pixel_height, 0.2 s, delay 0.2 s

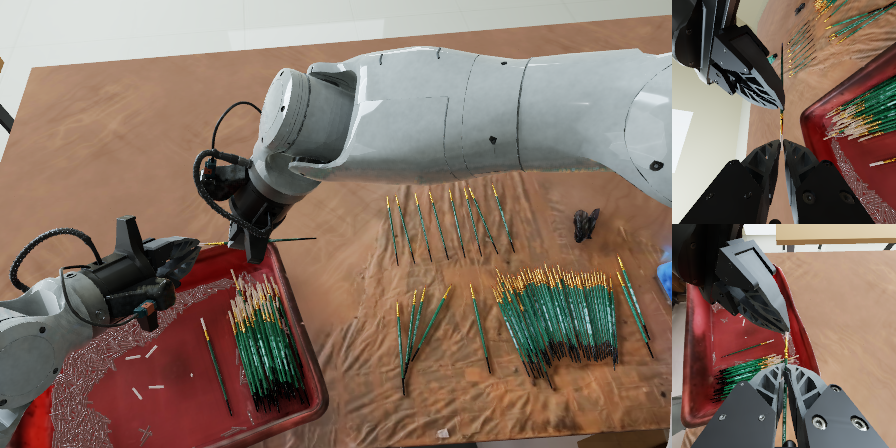R -138 541 297, -50 86 -3, -6 0 100, 4. L -200 545 287, 45 55 70, 4 77 -63, 2. Camera 751, 0 86 51, 100 0 0

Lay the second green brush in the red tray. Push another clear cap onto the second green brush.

R237240209500500500496 L198248206500500500498
